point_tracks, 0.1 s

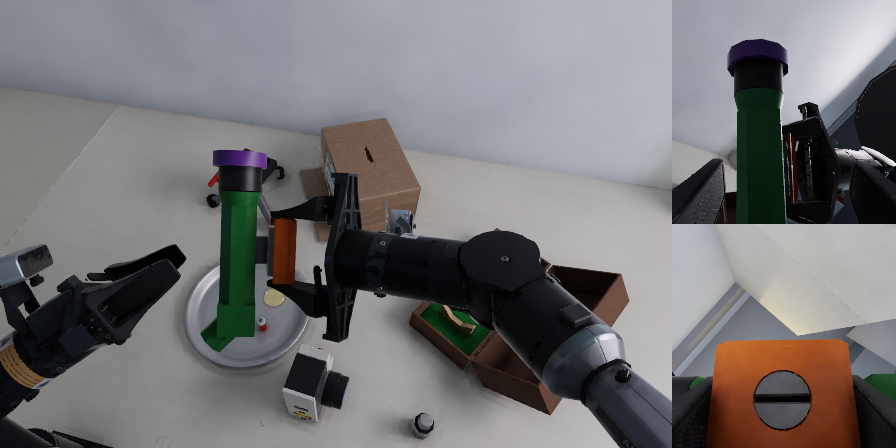R -55 27 479, -86 -8 51, -6 100 6, 66. L -165 40 436, 81 -57 14, 25 13 -96, 68. Camera 688, 0 -60 -80
0: (387.5, 263.4, 0.418)
1: (286.4, 209.0, 0.476)
2: (282.2, 289.2, 0.481)
10: (54.4, 340.4, 0.420)
11: (159.8, 276.7, 0.394)
12: (170.1, 256.7, 0.478)

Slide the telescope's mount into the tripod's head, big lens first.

0: (392.5, 257.7, 0.404)
1: (285.2, 218.6, 0.459)
2: (281.8, 262.1, 0.463)
10: (56.7, 340.5, 0.424)
11: (161.8, 275.8, 0.400)
12: (171.0, 258.1, 0.484)
